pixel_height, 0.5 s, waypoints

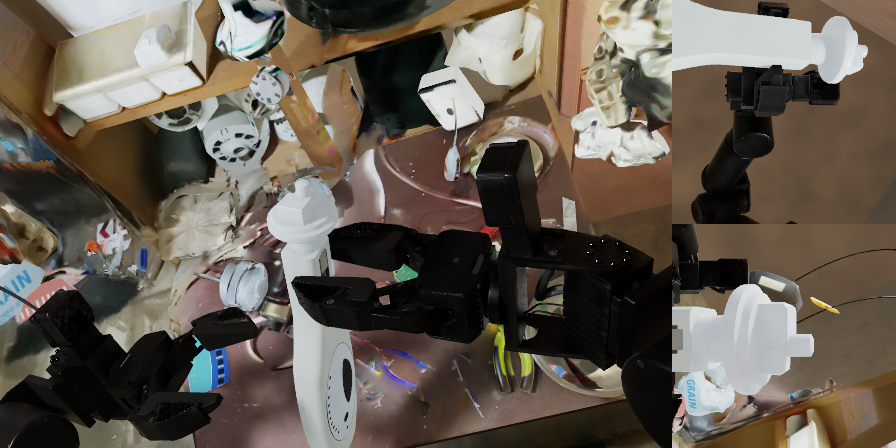R -158 464 231, -95 8 29, 30 41 86, 39. L -248 514 161, 96 -28 -6, -18 -44 -88, 78. Camera 849, -25 83 49, 96 28 0

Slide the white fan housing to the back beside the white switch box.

R328209380500524489461 L240374332500500500504
